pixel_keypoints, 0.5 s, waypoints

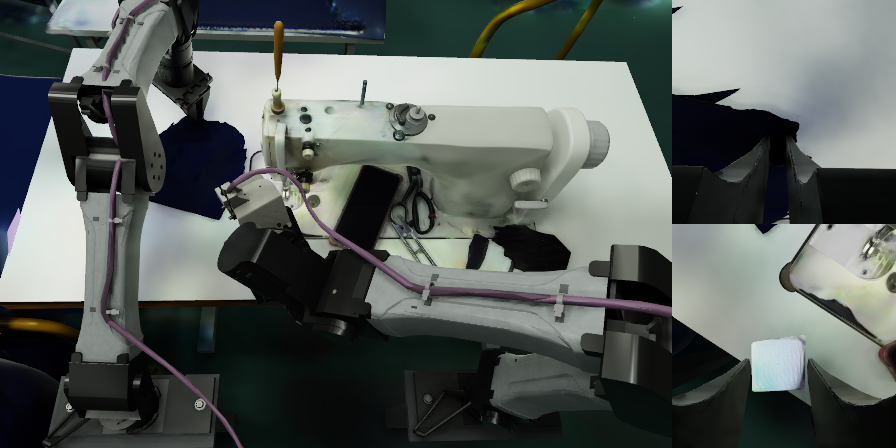R -99 52 645, -46 -30 84, 82 -50 28, 43. L -270 -207 845, -26 31 92, 59 -71 40, 12. Camera 712, 5 -43 -90

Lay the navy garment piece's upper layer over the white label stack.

R464606500426558509438548491 L352273473360326475352336481
